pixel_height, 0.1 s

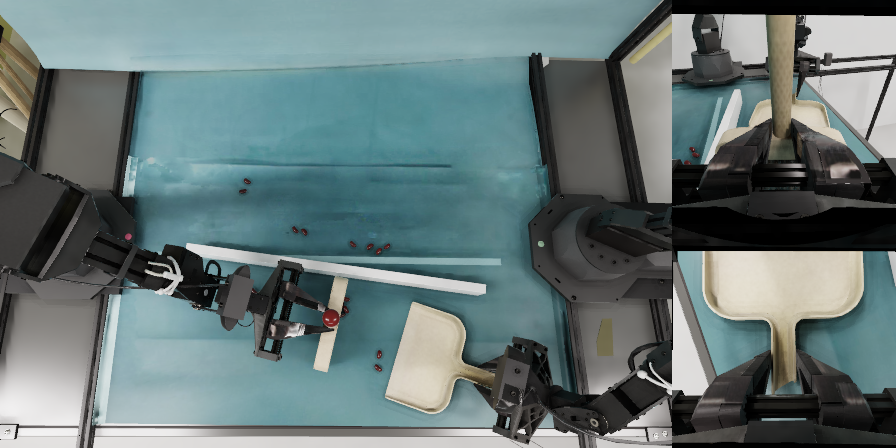R 273 775 -70, -48 86 15, 33 2 95, 25. L 6 684 21, 97 -4 -23, -23 1 -97, 18. Camera 795, 3 97 25, 100 -3 0

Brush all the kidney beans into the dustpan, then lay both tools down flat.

R482373015502500499475 L352327113499509495482
